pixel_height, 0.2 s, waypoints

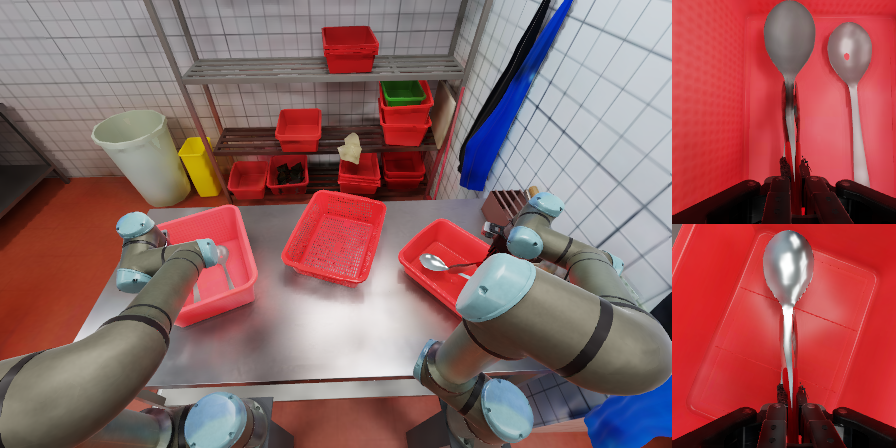R 514 824 542, -12 99 6, 46 0 89, 9. L -534 827 502, -5 99 13, 92 0 40, 9. Camera 986, -1 75 66, 100 1 0

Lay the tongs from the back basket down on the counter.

R486264161500500500491 L188265205500500500491
